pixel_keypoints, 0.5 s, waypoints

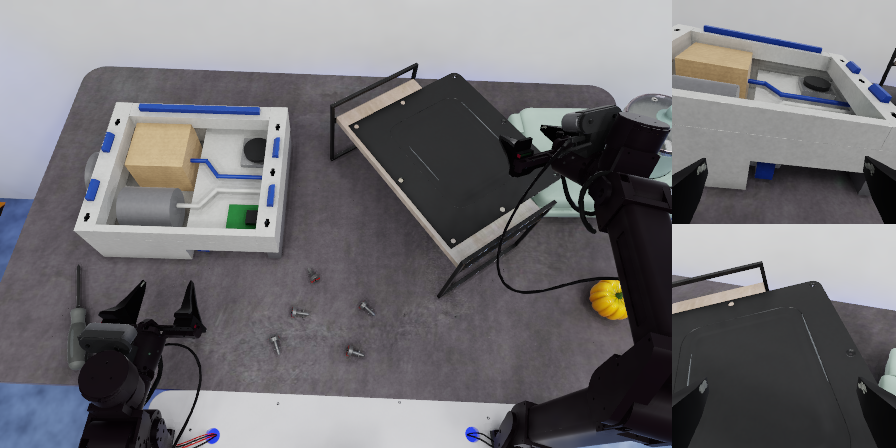R 322 -150 754, -40 -52 76, 92 -26 30, 88. L -284 108 742, 11 -80 59, 98 -2 -20, 88. Camera 861, 1 -45 -89

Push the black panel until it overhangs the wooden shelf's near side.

R733325657657312609685306643 L306700500
